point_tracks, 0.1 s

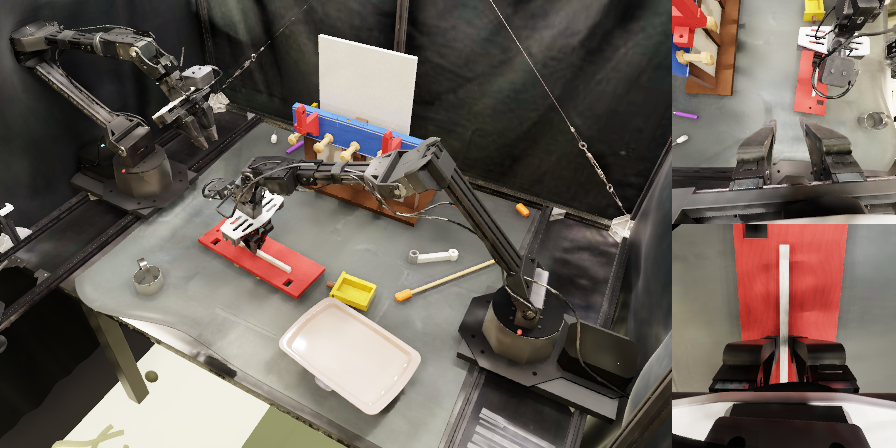R -175 52 1152, -11 68 73, 58 -55 60, 8. L -279 -183 1157, 52 77 38, -40 61 -69, 30. Camera 855, 0 -74 -68
0: (255.6, 209.6, 1.064)
1: (251.2, 251.7, 1.143)
2: (259.8, 244.4, 1.160)
10: (173.3, 93.1, 1.112)
11: (201.7, 146.0, 1.140)
12: (214.6, 134.6, 1.174)

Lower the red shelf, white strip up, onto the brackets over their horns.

0: (254.7, 199.6, 1.048)
1: (251.6, 242.1, 1.129)
2: (257.8, 236.8, 1.141)
10: (173.3, 93.1, 1.112)
11: (201.6, 146.1, 1.140)
12: (214.7, 134.5, 1.175)
